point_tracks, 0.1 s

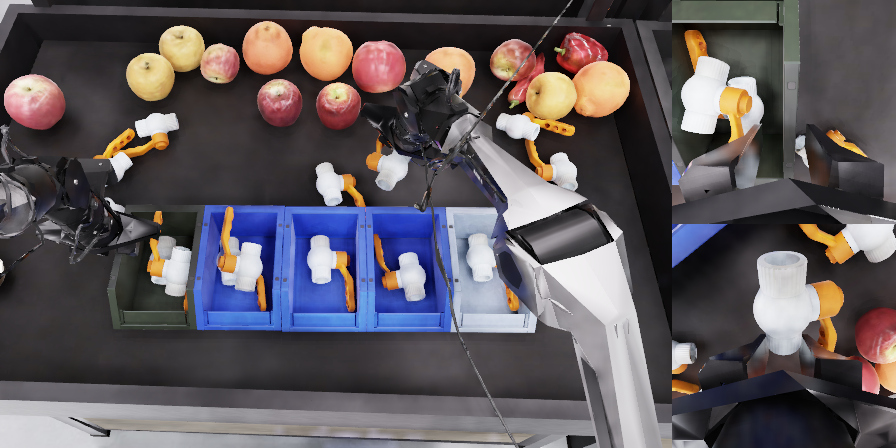R 109 -118 907, 2 15 99, -85 -51 9, 29. L -312 33 835, 0 36 93, -100 0 0, 37. Camera 845, 1 -48 -88
0: (414.4, 124.2, 0.789)
1: (419.3, 156.2, 0.905)
2: (392.5, 140.7, 0.910)
10: (85.1, 216.1, 0.723)
11: (99.3, 246.9, 0.835)
12: (138.9, 246.9, 0.835)

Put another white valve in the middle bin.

0: (389.4, 151.4, 0.748)
1: (393.4, 171.5, 0.867)
2: (373.1, 162.9, 0.868)
10: (91.2, 220.2, 0.745)
11: (105.8, 246.6, 0.858)
12: (140.6, 247.0, 0.858)
